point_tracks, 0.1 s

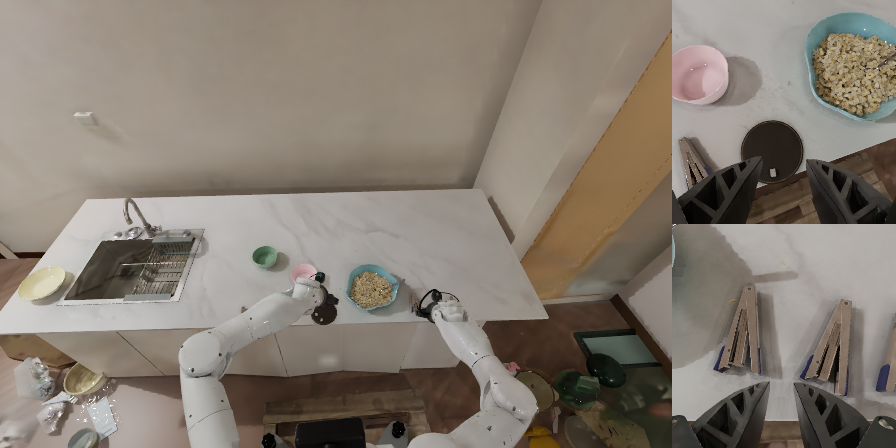R 379 355 1319, -1 20 98, 100 -3 1, 16. L -48 275 1205, 18 23 96, 95 21 -23, 30. Camera 1250, -2 -69 -72
0: (437.8, 312.9, 1.202)
1: (424.1, 310.9, 1.319)
2: (432.9, 310.6, 1.320)
10: (315.4, 297.2, 1.090)
11: (329.6, 299.4, 1.199)
12: (317.0, 295.9, 1.211)

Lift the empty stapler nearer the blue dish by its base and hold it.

0: (443.2, 314.8, 1.194)
1: (430.2, 312.5, 1.313)
2: (439.0, 312.8, 1.311)
10: (315.4, 297.2, 1.090)
11: (329.6, 299.4, 1.199)
12: (316.9, 295.9, 1.211)
